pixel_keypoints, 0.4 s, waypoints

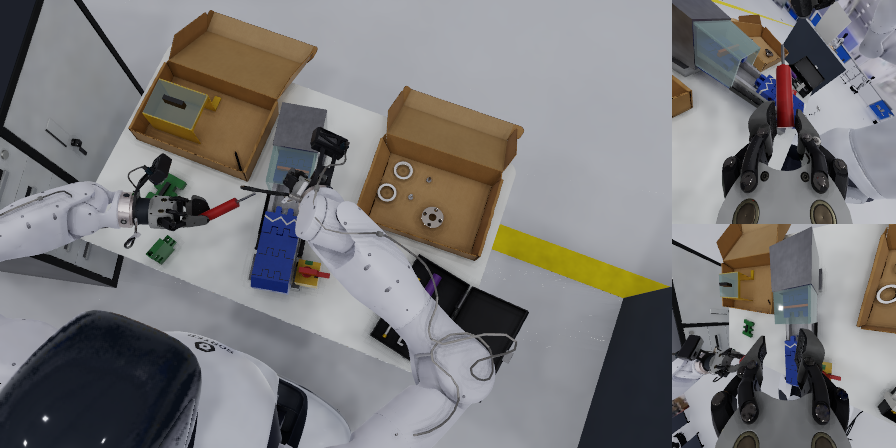R -70 -95 1097, -24 -42 88, 86 32 39, 40. L -283 -19 1166, 99 5 15, 8 62 -78, 25. Camera 1321, 1 -25 -97

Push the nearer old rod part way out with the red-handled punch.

R502465482474424485498445486 L346491498401480486402476480
